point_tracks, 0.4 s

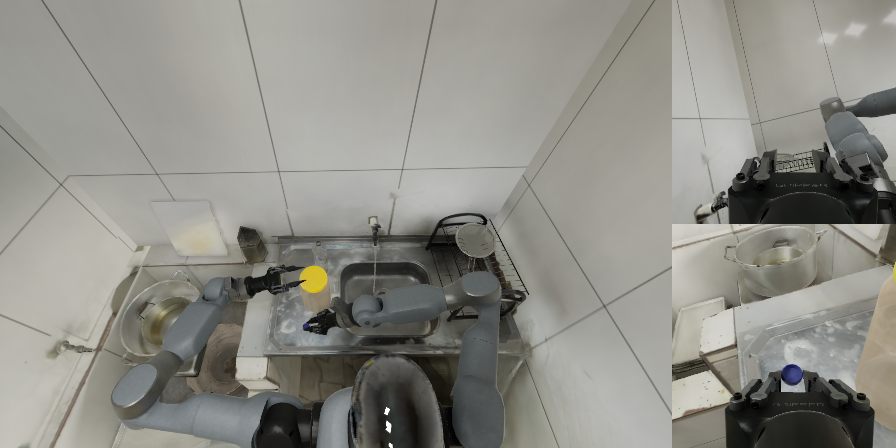R -113 395 1105, -73 37 58, 24 -66 72, 26. L -113 168 959, 97 -24 -7, 19 88 -43, 43. Camera 1184, -2 -63 -77
0: (328.9, 320.9, 1.035)
1: (304.8, 331.7, 1.088)
2: (308.5, 320.8, 1.121)
10: (268.1, 282.1, 0.967)
11: (303.5, 283.3, 0.946)
12: (301.0, 265.2, 0.973)

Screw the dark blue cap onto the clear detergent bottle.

0: (339.5, 311.9, 1.013)
1: (311.6, 320.8, 1.058)
2: (315.4, 314.1, 1.088)
10: (270.1, 281.7, 0.963)
11: (305.6, 283.0, 0.942)
12: (303.5, 265.6, 0.971)
